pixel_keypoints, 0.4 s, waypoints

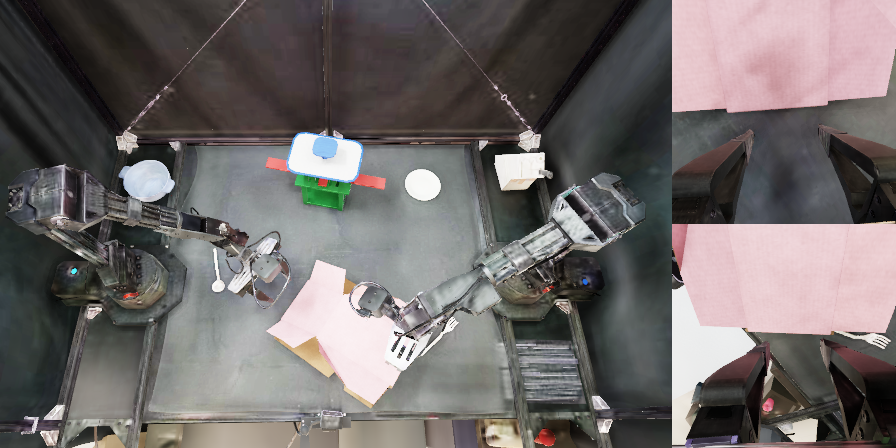R 135 247 851, -10 51 85, 52 -70 48, 44. L -137 156 1013, 54 65 53, -55 76 -35, 59. Camera 1033, 1 -42 -91

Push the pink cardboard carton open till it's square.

R592706536574735546587700533 L411552500435614501452579499
